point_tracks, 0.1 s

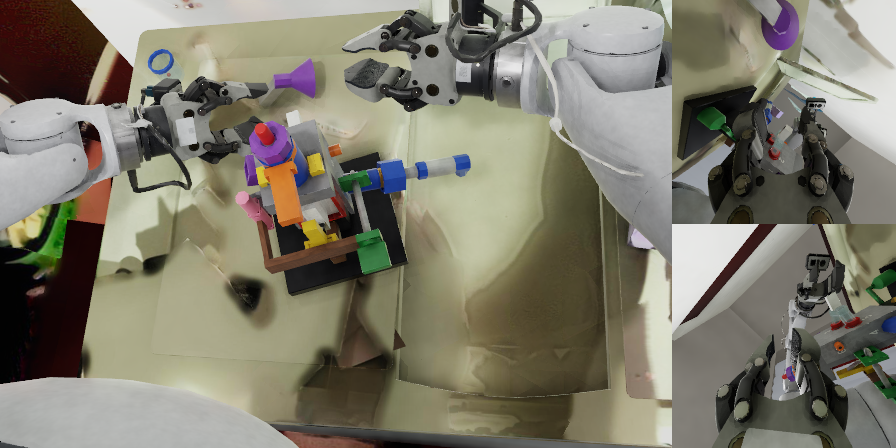R 17 -166 735, -92 -14 36, 10 82 56, 22. L -90 -137 876, 93 -23 30, -5 -86 -51, 40. Camera 847, -23 -33 -92
0: (471.0, 66.1, 0.692)
1: (351.0, 38.8, 0.723)
2: (354.5, 78.2, 0.747)
10: (160.9, 128.7, 0.841)
11: (258.3, 85.3, 0.861)
12: (263.6, 132.5, 0.892)

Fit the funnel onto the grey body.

0: (471.1, 66.1, 0.692)
1: (351.1, 38.7, 0.723)
2: (354.6, 78.1, 0.747)
10: (160.8, 118.4, 0.835)
11: (255.8, 75.2, 0.870)
12: (261.3, 124.8, 0.895)
